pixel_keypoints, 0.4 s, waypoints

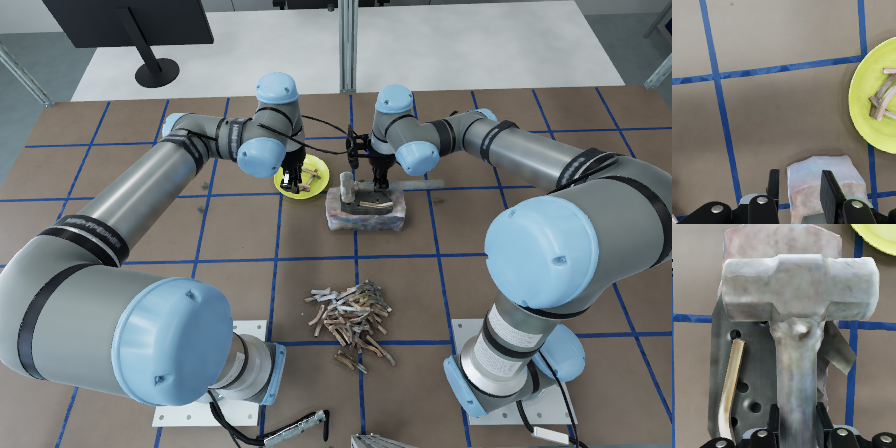R 117 -111 1015, 0 49 87, -7 -87 49, 26. L -102 -100 922, 3 49 87, 17 -86 48, 30. Camera 975, -3 -49 -87

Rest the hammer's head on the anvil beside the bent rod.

R545404505541449510540440498 L454396500463433498458452502
